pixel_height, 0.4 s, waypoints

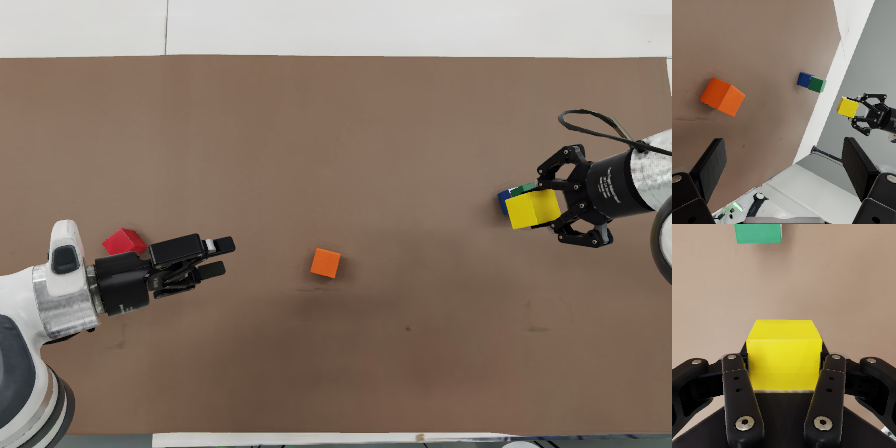R 312 544 89, -26 96 -6, 22 0 -97, 49. L -155 532 15, 83 49 26, 39 -85 35, 87. Camera 752, 1 99 12, 100 -1 0

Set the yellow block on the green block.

R557187150506496470460 L210257213497499510501
